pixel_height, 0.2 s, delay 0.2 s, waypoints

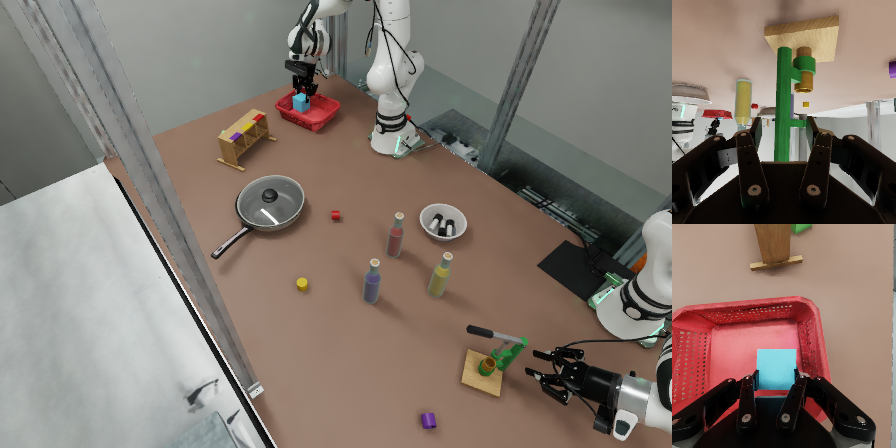R -159 1038 1667, -20 95 -22, -77 -1 64, 54. L 485 955 368, -70 46 55, -60 3 -80, 51. Camera 1100, 0 76 65, 100 0 0

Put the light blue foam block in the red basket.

R302099062500500500460 L533363145500500501499
